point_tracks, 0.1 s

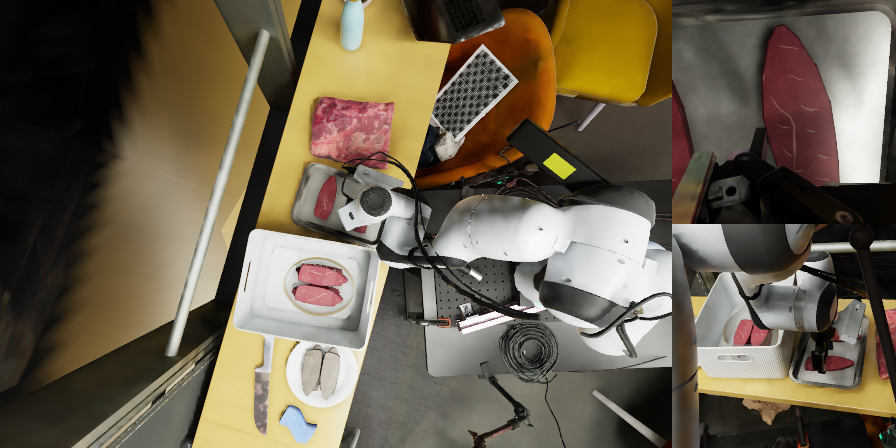R 100 -37 1137, 4 3 100, 94 35 -5, 89. Camera 1175, 0 -3 -100
0: (369.8, 209.3, 1.017)
1: (351.5, 206.2, 1.139)
2: (383.8, 218.2, 1.134)

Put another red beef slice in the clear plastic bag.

0: (364.7, 208.7, 1.042)
1: (346.2, 206.3, 1.163)
2: (378.1, 216.7, 1.161)
